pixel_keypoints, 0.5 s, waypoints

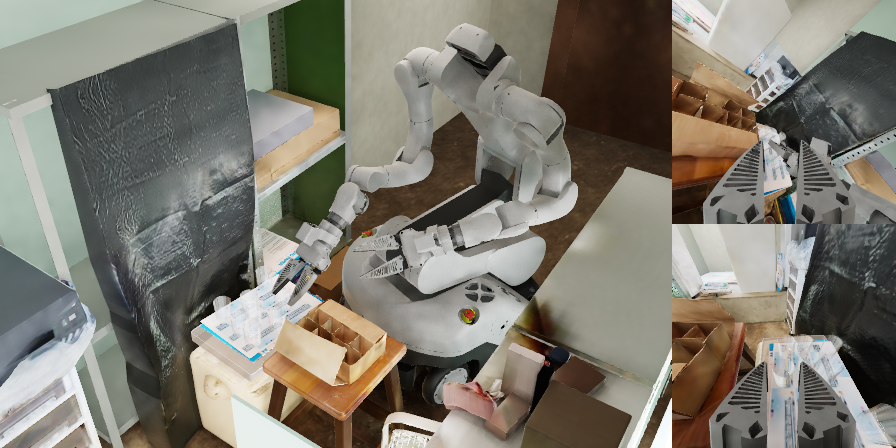R -144 199 1904, -57 81 -11, -69 -41 59, 57. L 67 101 1784, -95 28 11, -27 -96 11, 62. Camera 1272, 0 -83 -56

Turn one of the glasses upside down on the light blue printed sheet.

R466580506450641508435623505 L570539500521537500530578500
